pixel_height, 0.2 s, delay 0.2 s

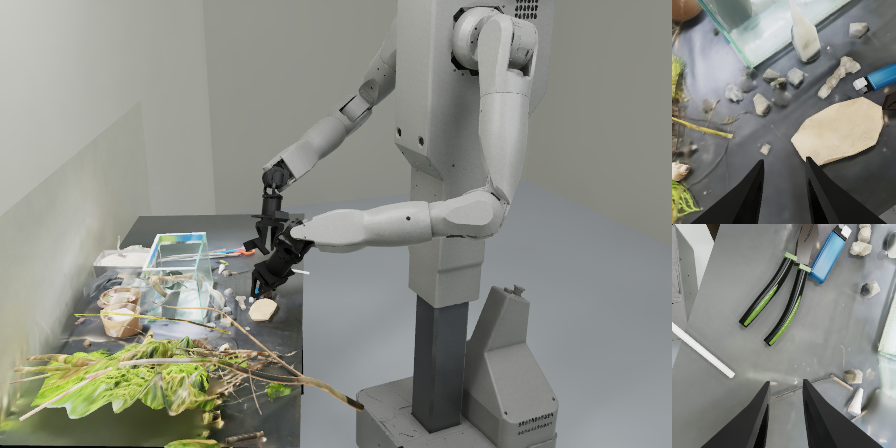R -206 799 1990, -8 91 -40, -91 -24 -34, 26. L -201 791 1658, -54 81 23, 52 11 84, 33. Base. Camera 887, 0 34 94, 100 0 0

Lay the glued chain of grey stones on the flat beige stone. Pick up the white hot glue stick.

R276250076512470498501 L253293078500521493500 B500500500
